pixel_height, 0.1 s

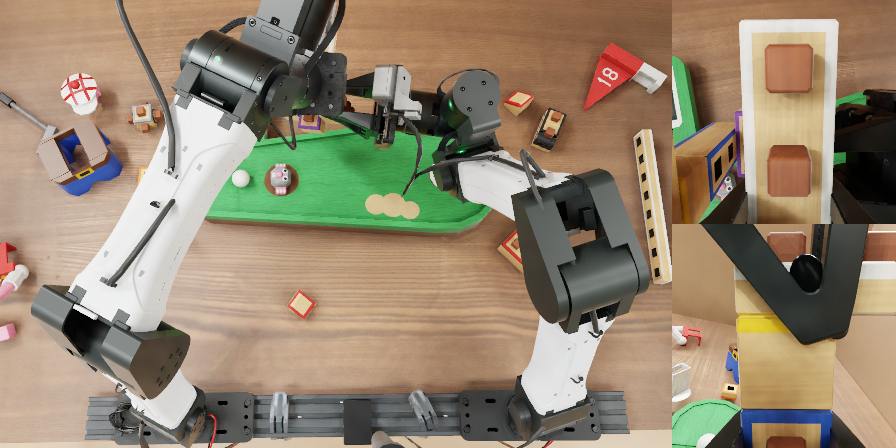R -15 680 372, -99 -9 11, 13 -26 96, 31. L -28 625 367, 21 85 49, 97 -15 -17, 31. Camera 907, -1 96 28, 100 1 0

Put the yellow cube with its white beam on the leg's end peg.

R329103224497500499491 L319086275498500500487
